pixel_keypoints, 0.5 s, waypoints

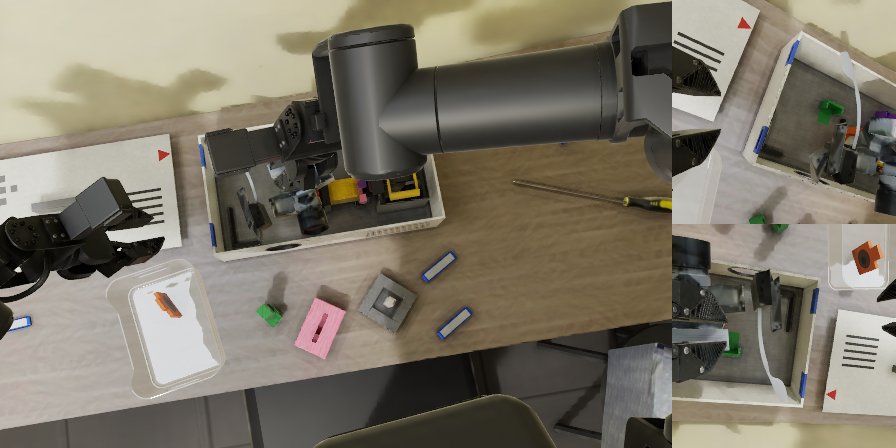R -79 -79 826, -31 16 94, -26 -96 8, 18. L -272 12 846, 37 -9 92, 50 86 -12, 32. Camera 990, 0 -17 -99

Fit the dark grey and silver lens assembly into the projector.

R452377515431424511430405511 L251527500323537500305488500
